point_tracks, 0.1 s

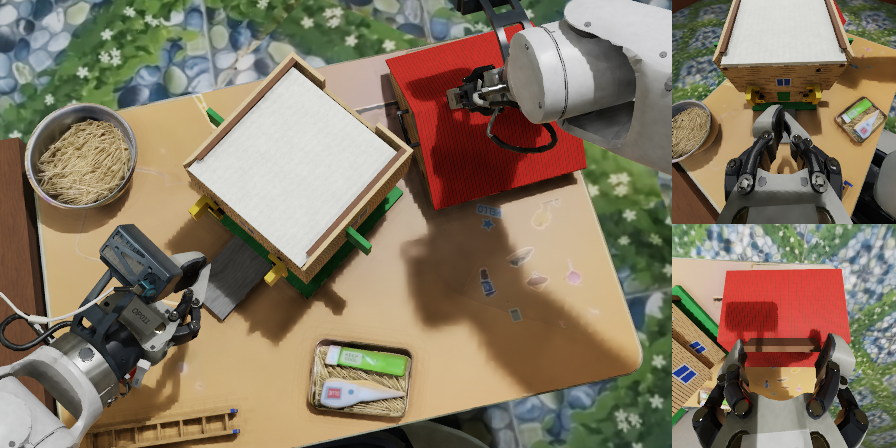R 174 -148 914, -10 -10 99, 96 -26 7, 98. L -132 45 845, 60 -55 58, 75 64 -17, 0. Camera 949, 0 -25 -97
0: (531.2, 80.3, 0.796)
1: (443.5, 102.2, 0.910)
2: (545.6, 74.9, 0.919)
10: (115.8, 344.2, 0.776)
11: (212.2, 275.3, 0.844)
12: (197.9, 262.5, 0.847)

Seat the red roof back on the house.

0: (538.0, 68.3, 0.770)
1: (458.9, 88.8, 0.885)
2: (539.5, 67.1, 0.892)
10: (115.9, 344.2, 0.776)
11: (212.3, 275.4, 0.844)
12: (198.0, 262.6, 0.847)
